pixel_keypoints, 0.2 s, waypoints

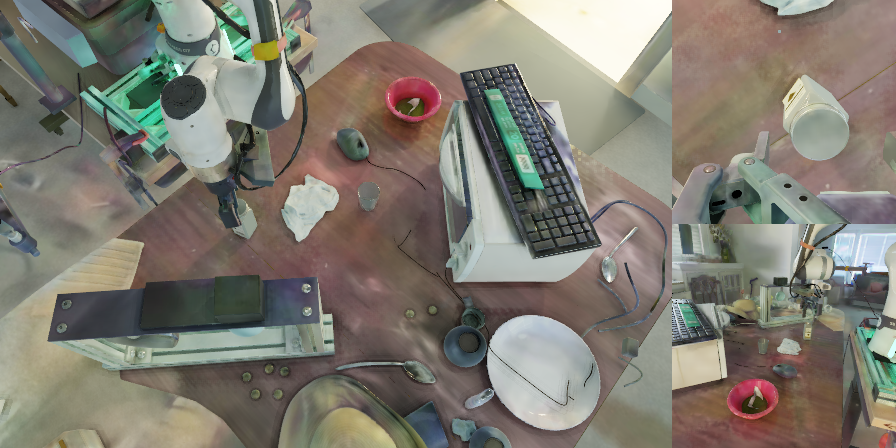R -215 -36 973, 2 44 90, 17 88 -44, 83. Camera 965, -1 -45 -89

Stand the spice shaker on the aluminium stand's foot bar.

R386436502397449503402514499
